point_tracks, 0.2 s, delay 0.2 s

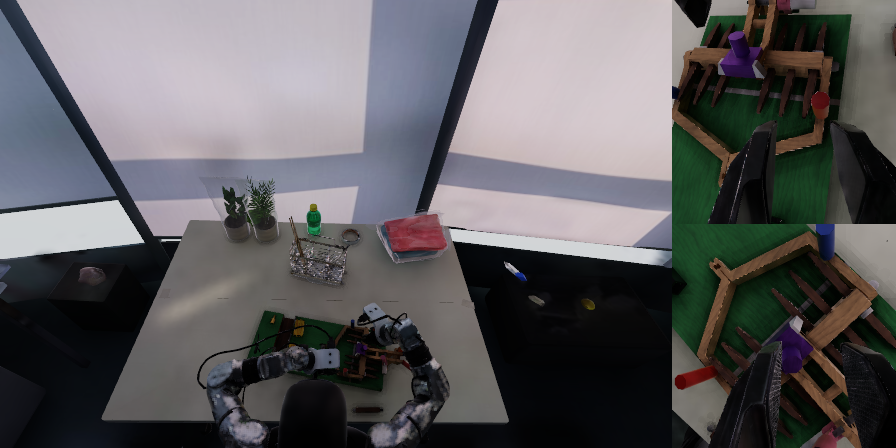R 100 350 988, -42 38 82, 79 -29 54, 32. L 2 413 936, 71 36 61, 1 85 -52, 30. Camera 1073, 3 -69 -73
0: (390.0, 333.6, 0.889)
1: (362.0, 341.4, 0.974)
2: (374.4, 333.4, 1.002)
10: (305.5, 360.9, 0.863)
11: (337.0, 374.4, 0.923)
12: (336.7, 355.7, 0.949)

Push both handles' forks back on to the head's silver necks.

0: (396.0, 339.3, 0.881)
1: (364.5, 346.4, 0.960)
2: (376.7, 338.3, 0.991)
10: (305.5, 360.9, 0.863)
11: (337.0, 374.5, 0.922)
12: (336.7, 355.6, 0.949)
